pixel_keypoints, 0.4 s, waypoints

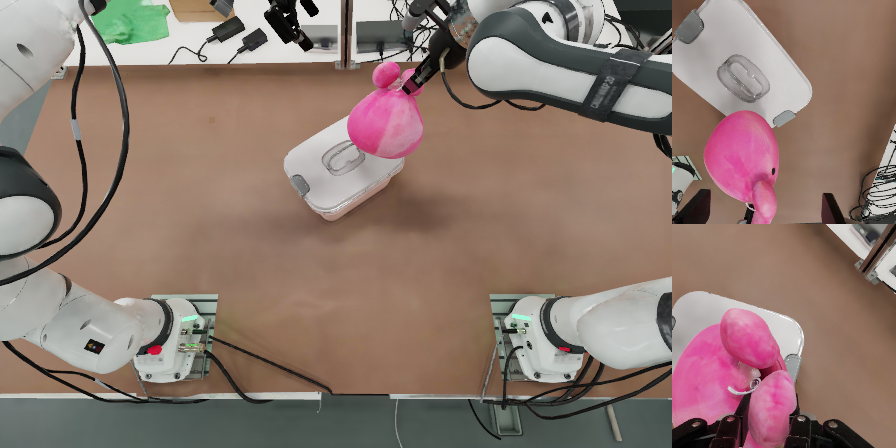R 173 -314 662, -28 8 96, 62 -74 24, 29. L -46 -388 595, 56 30 78, 11 -95 29, 84. Camera 932, -1 -32 -95

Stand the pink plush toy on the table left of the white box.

R588226498555283505561274494 L459145500501192500501249494
